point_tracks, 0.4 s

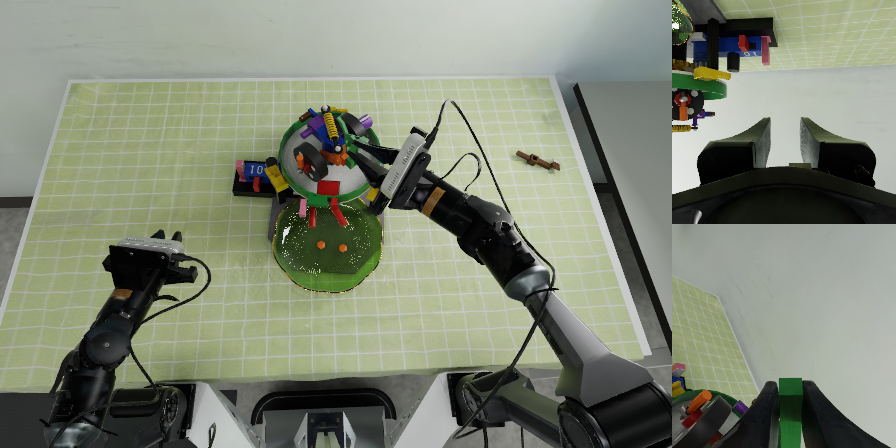R 35 -115 619, -77 -56 31, 42 -80 -42, 12. L -289 26 691, 10 -65 75, -99 -13 2, 23. Camera 868, 3 -41 -91
0: (423.1, 191.6, 0.583)
1: (354.3, 158.9, 0.626)
2: (363.4, 140.9, 0.613)
10: (135.7, 292.6, 0.600)
11: (157.1, 237.1, 0.691)
12: (181.2, 240.4, 0.690)

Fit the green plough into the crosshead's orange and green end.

0: (454.3, 181.6, 0.573)
1: (389.4, 138.5, 0.615)
2: (398.1, 128.3, 0.612)
10: (135.7, 292.6, 0.600)
11: (156.8, 237.1, 0.691)
12: (181.3, 240.3, 0.690)
